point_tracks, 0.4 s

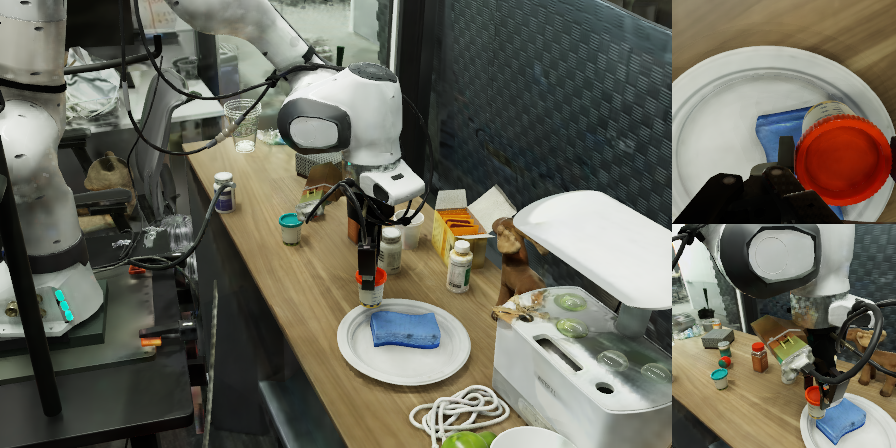R 55 84 1132, 1 87 50, 13 -49 86, 51. Camera 745, 1 -87 -50
0: (370.8, 210.9, 1.073)
1: (367.8, 287.3, 1.102)
2: (371.5, 263.2, 1.163)

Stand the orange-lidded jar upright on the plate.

0: (394.3, 231.5, 1.028)
1: (388.9, 306.8, 1.065)
2: (390.9, 287.8, 1.109)
